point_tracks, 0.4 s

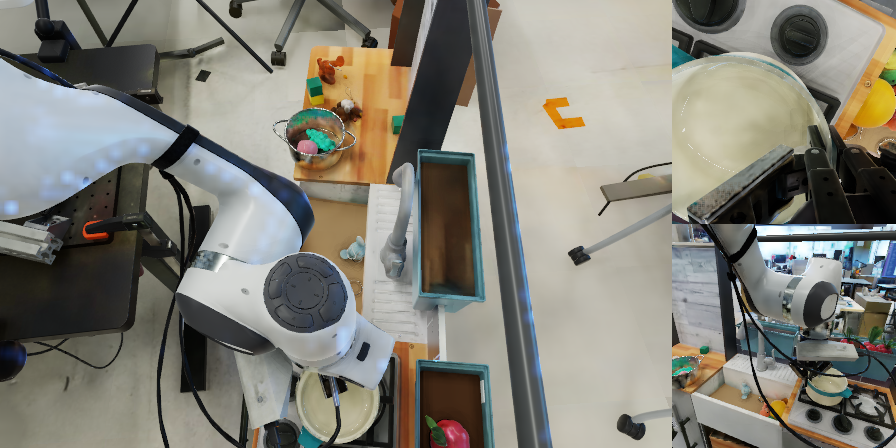R -18 208 679, 2 45 89, -34 -84 43, 6. Camera 779, -1 -46 -89
0: (319.8, 342.3, 0.572)
1: (326.9, 366.4, 0.673)
2: (321.5, 350.4, 0.684)

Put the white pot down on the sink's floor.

0: (308.0, 305.0, 0.543)
1: (314.7, 333.7, 0.646)
2: (310.5, 321.0, 0.655)
